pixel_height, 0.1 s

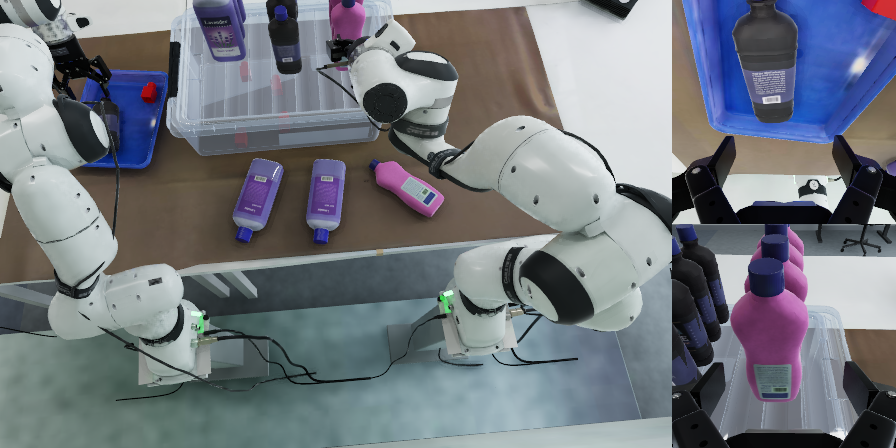R 41 756 723, -9 49 87, 99 0 11, 88. L -676 971 724, 8 90 -42, 99 -1 17, 87. Camera 1110, -1 94 35, 100 1 0

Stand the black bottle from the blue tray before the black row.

R382042352488500499500 L093107100495496501501
